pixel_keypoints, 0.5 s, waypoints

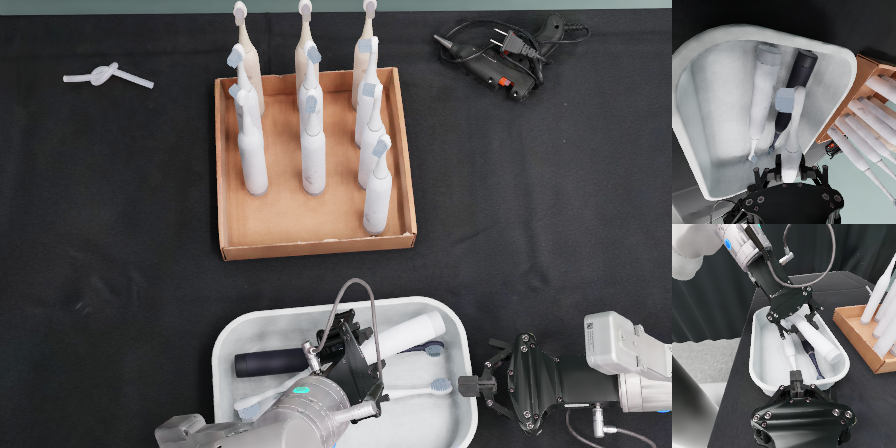R 125 151 911, -96 9 28, 3 -92 38, 0. L 28 120 913, 31 -20 93, -37 -92 -8, 24. Camera 978, 0 -37 -93

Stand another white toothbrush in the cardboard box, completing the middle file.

R765733500634757500633726500 L488752474524656477536701476
